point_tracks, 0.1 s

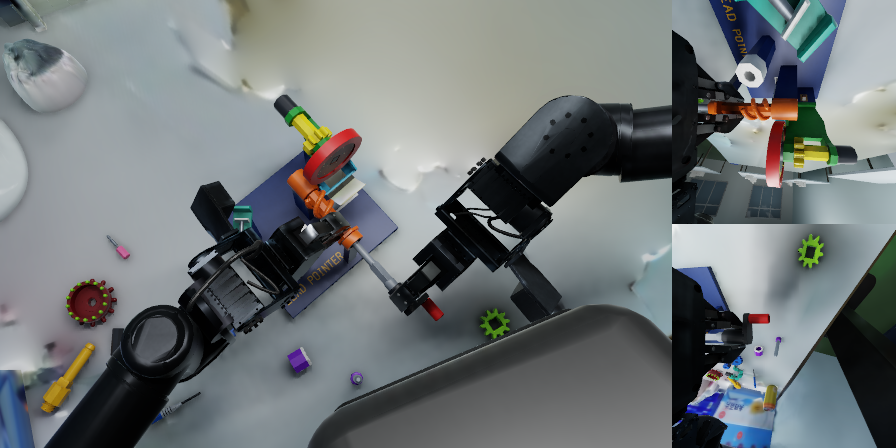R 98 97 761, -47 59 65, -58 34 -74, 23. L -2 7 783, 59 -33 74, 48 -59 -65, 19. Camera 907, 0 -25 -97
0: (460.5, 244.5, 0.684)
1: (414.0, 287.4, 0.777)
2: (398.8, 300.9, 0.745)
10: (278.6, 260.7, 0.694)
11: (341.4, 220.6, 0.770)
12: (328.2, 236.6, 0.795)

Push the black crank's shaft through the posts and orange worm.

0: (457.4, 240.4, 0.685)
1: (406.9, 286.5, 0.770)
2: (399.8, 292.7, 0.756)
10: (278.6, 260.7, 0.694)
11: (338.1, 224.6, 0.776)
12: (331.4, 232.8, 0.789)
